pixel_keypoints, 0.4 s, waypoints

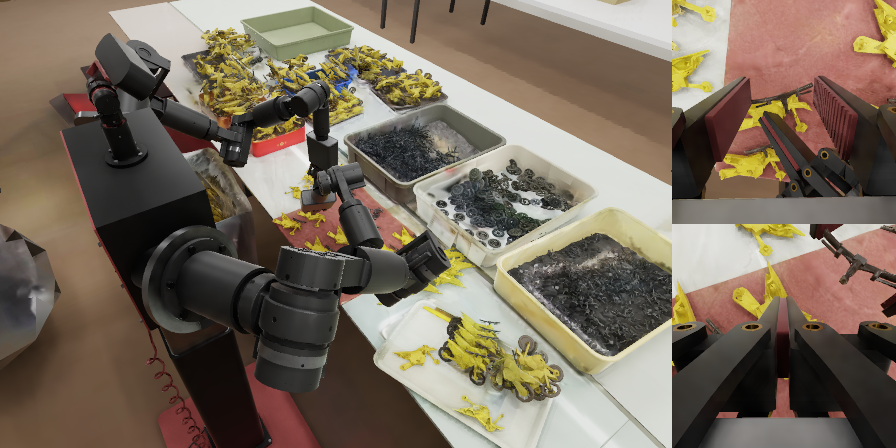R -74 -41 1377, -13 16 98, 98 -13 15, 0. L -36 -91 1368, 2 71 70, 73 47 -50, 50. Camera 956, 1 -73 -69

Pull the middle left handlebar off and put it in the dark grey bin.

L501363488520407496508396496
